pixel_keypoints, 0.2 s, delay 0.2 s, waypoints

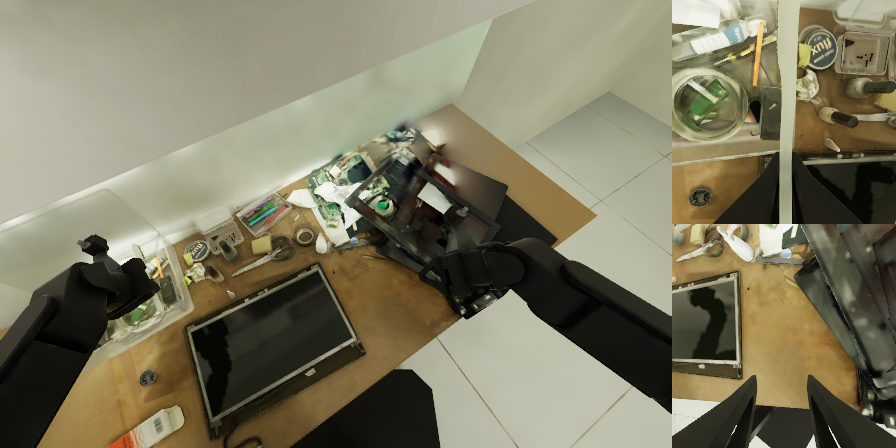R 180 93 562, -48 23 85, 84 -17 52, 39. L -359 126 584, 5 19 98, 82 -57 7, 9. Base. Camera 694, 0 -50 -86

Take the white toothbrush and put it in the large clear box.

R660568490589583493612570496 L239596486297592489287602488 B500500500
